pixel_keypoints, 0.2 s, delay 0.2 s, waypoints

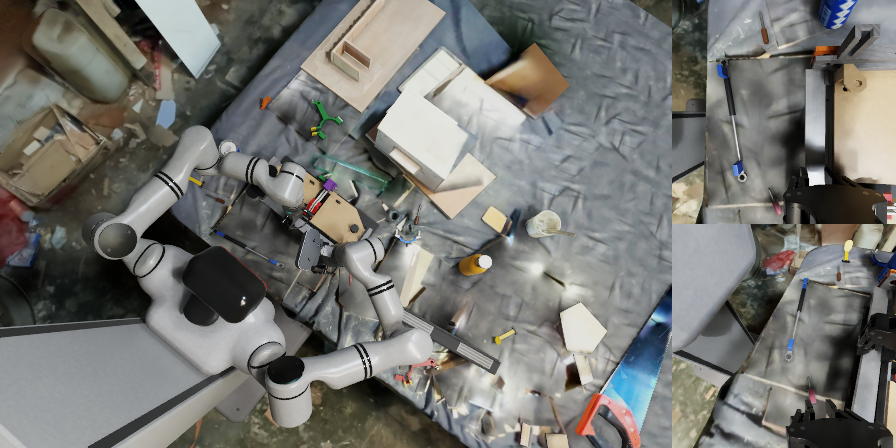R -62 94 1251, -39 10 92, 23 -95 21, 24. L -116 -12 1267, -5 25 97, 60 -77 23, 27. Camera 1321, 0 -17 -98

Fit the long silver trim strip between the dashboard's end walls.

R493548513476563512480537513 L458476500462490497457498502
